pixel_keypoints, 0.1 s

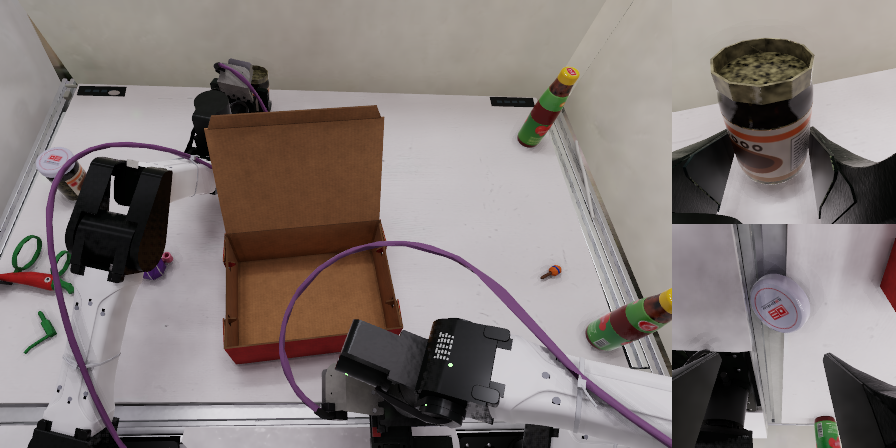R 119 253 586, -10 51 85, -2 -86 51, 86. L -175 -268 893, 24 -81 54, 97 23 -8, 60. Camera 702, 4 -51 -86

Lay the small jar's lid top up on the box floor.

R615749490575834486586711494 L399377510427320506411314503
